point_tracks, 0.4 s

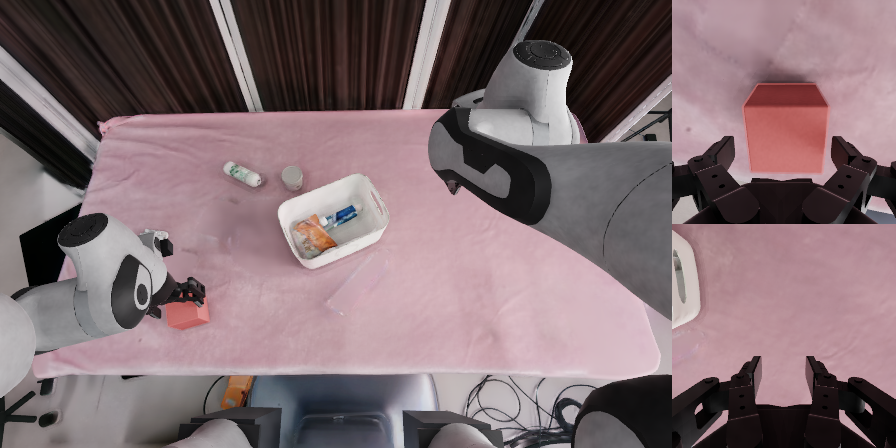R 270 -85 751, 3 39 92, 92 -38 13, 40. L -348 187 794, 6 55 83, 96 -26 10, 85. Camera 866, -3 -40 -92
0: (484.5, 150.0, 0.640)
1: (452.2, 188.6, 0.747)
2: (477.1, 178.2, 0.754)
10: (152.9, 286.4, 0.694)
11: (202.9, 301.7, 0.799)
12: (155.5, 314.8, 0.789)

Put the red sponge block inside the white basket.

0: (484.6, 150.0, 0.640)
1: (452.2, 188.6, 0.747)
2: (477.2, 178.2, 0.754)
10: (158.6, 287.3, 0.713)
11: (207.5, 301.5, 0.818)
12: (161.6, 315.1, 0.809)
